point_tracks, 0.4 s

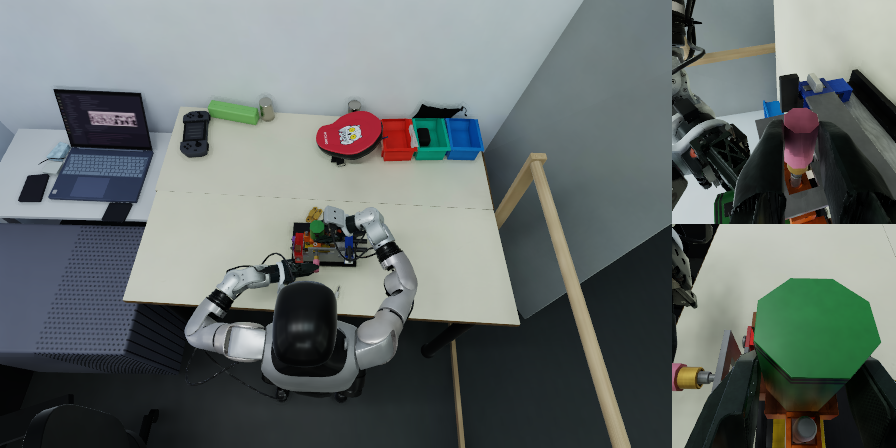R -54 26 1088, -88 22 42, 0 -88 47, 41. L -61 126 1061, 93 -8 36, -28 46 84, 17. Camera 1126, 2 -48 -88
0: (354.8, 223.7, 1.038)
1: (317.0, 242.7, 1.074)
2: (317.4, 223.7, 1.102)
10: (271.8, 274.0, 1.018)
11: (312.7, 271.0, 1.077)
12: (315.7, 266.3, 1.046)

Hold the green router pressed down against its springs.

0: (354.8, 223.7, 1.038)
1: (317.2, 236.1, 1.083)
2: (317.3, 229.9, 1.093)
10: (272.1, 270.5, 1.024)
11: (313.4, 266.6, 1.075)
12: (315.0, 264.0, 1.058)
